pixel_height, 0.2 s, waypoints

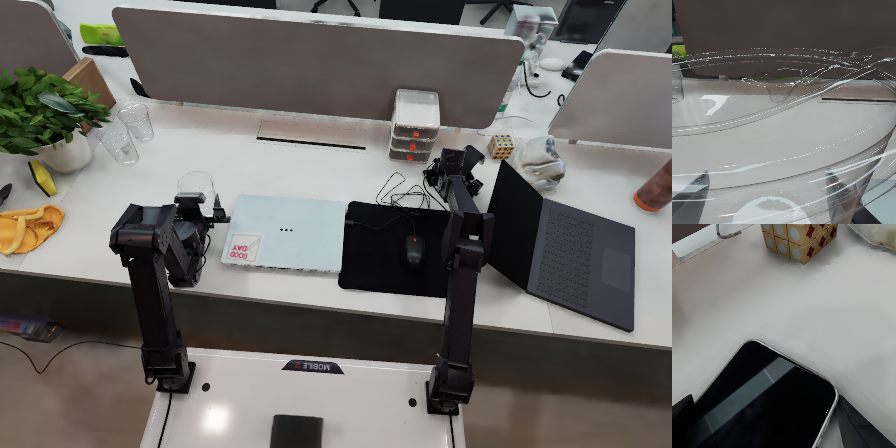R 426 931 827, 52 55 65, 71 15 -69, 86. L -349 873 667, -3 4 100, 100 0 3, 76. Camera 947, 2 83 56, 100 -3 0

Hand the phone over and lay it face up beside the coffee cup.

R461174016 L203199074500500500491
